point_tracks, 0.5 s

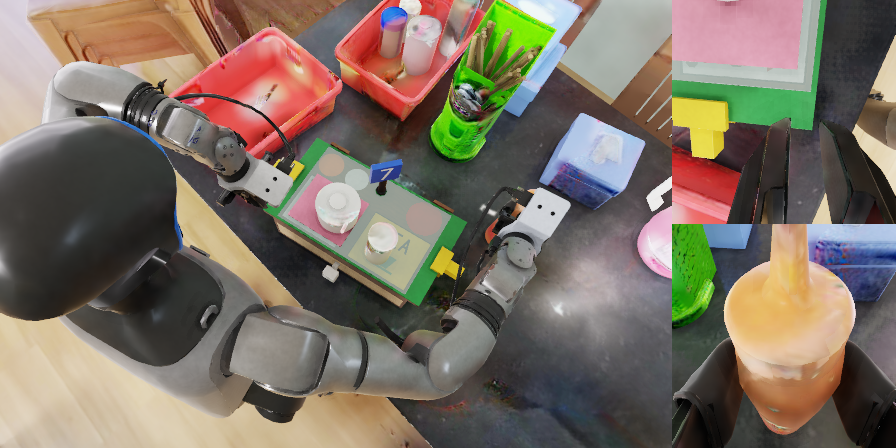R 321 -26 728, 43 -56 71, 86 48 -15, 39. L -118 -41 728, 31 41 86, -50 84 -22, 15. Camera 809, -1 -35 -94
0: (515.6, 251.7, 0.644)
1: (509.4, 200.6, 0.733)
2: (541.8, 217.3, 0.724)
10: (229.2, 162.3, 0.625)
11: (260.9, 208.4, 0.724)
12: (271.9, 191.4, 0.732)

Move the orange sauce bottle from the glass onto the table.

0: (513.9, 251.1, 0.654)
1: (512.8, 201.6, 0.740)
2: (537.3, 214.2, 0.734)
10: (229.1, 162.3, 0.624)
11: (260.9, 208.3, 0.724)
12: (271.7, 191.6, 0.731)
